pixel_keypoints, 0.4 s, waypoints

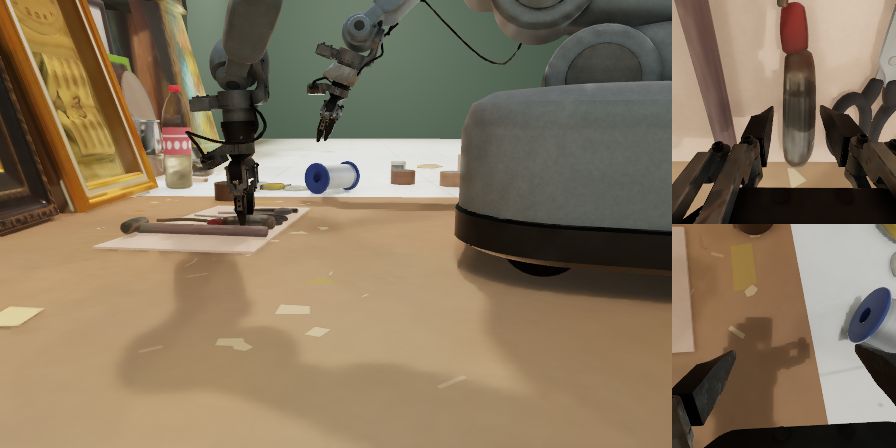R -40 -222 1457, -34 91 24, 17 -19 97, 101. L -175 -8 1056, 4 98 18, 15 -18 97, 41. Camera 215, 0 -98 -19

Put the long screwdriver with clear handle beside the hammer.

R500313500481378497490375503 L406377496414467499404474494
